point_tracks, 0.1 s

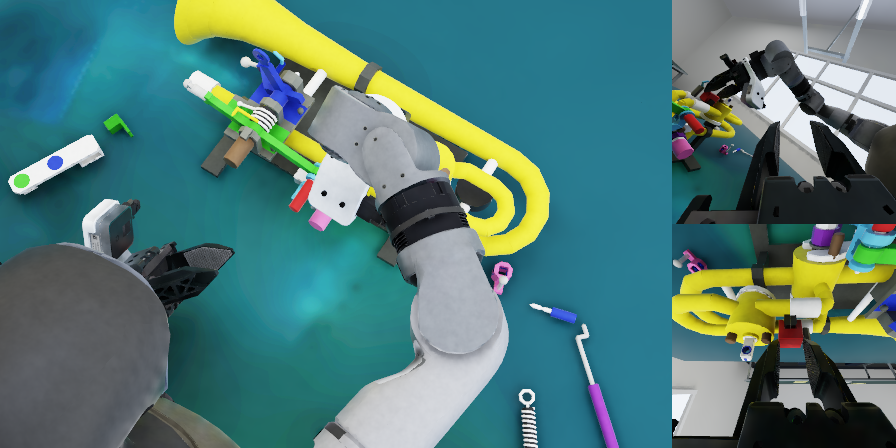R 58 -87 874, 25 -6 97, -83 -52 19, 23. L -112 34 789, 85 -27 -46, -30 46 -83, 32. Camera 949, 0 -36 -93
0: (367.9, 131.7, 0.758)
1: (412.1, 148.1, 0.870)
2: (376.0, 126.6, 0.878)
10: (115.6, 292.3, 0.844)
11: (200.2, 276.8, 0.767)
12: (224.4, 247.9, 0.811)

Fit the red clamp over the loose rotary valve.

0: (369.5, 135.3, 0.762)
1: (419.0, 155.9, 0.872)
2: (373.0, 128.5, 0.883)
10: (115.8, 292.3, 0.844)
11: (200.6, 276.5, 0.768)
12: (224.4, 248.1, 0.811)
